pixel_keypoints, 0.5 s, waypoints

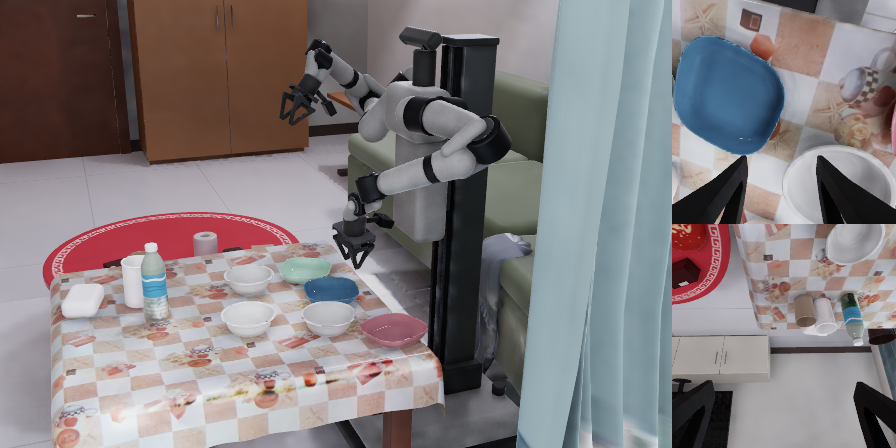R -136 -299 2117, -54 84 7, 34 30 -89, 89. L 41 91 1869, -3 83 55, 54 48 -69, 44. Camera 873, 0 -94 -34

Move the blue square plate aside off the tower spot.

L524511507528577513514559507
